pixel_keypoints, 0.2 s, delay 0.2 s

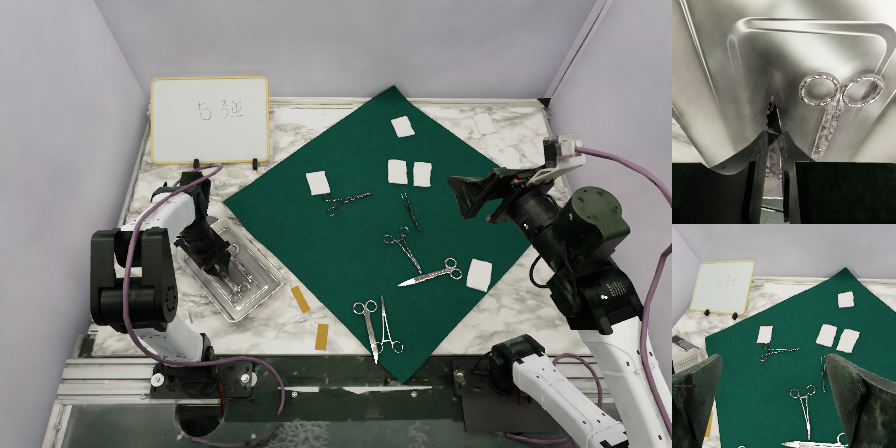R 230 -76 717, -41 -76 50, 88 -19 44, 88. L -260 107 996, -2 51 86, 71 -59 37, 13. Camera 946, 1 -49 -87

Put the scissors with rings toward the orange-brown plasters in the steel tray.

R687515500 L373538505394564507377584502
